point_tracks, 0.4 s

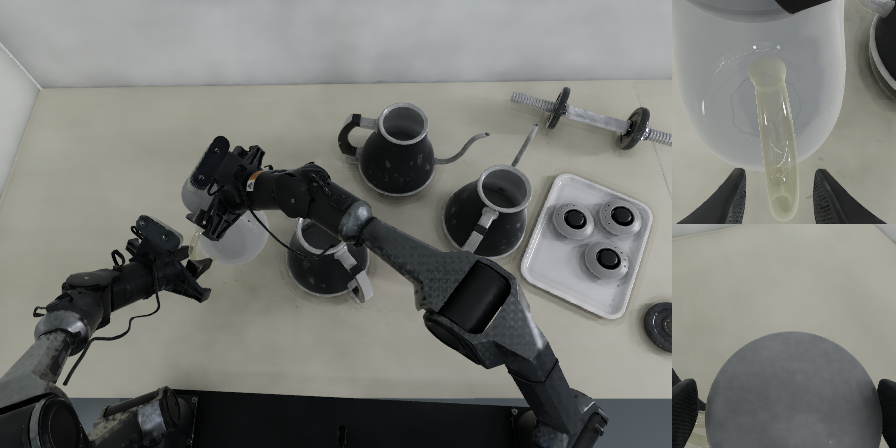R -208 -52 756, -74 -2 67, 37 -85 37, 97. L -249 61 814, 38 -19 91, 83 50 -24, 37. Camera 869, -3 -40 -92
0: (254.8, 190.3, 0.675)
1: (192.5, 222.3, 0.734)
2: (225.7, 163.5, 0.778)
10: (144.3, 278.3, 0.705)
11: (207.9, 266.8, 0.807)
12: (183.5, 250.0, 0.821)

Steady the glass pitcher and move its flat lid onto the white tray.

0: (254.2, 190.3, 0.681)
1: (191.7, 221.3, 0.740)
2: (225.7, 162.3, 0.783)
10: (145.8, 280.2, 0.709)
11: (208.6, 269.6, 0.812)
12: (184.7, 252.9, 0.826)
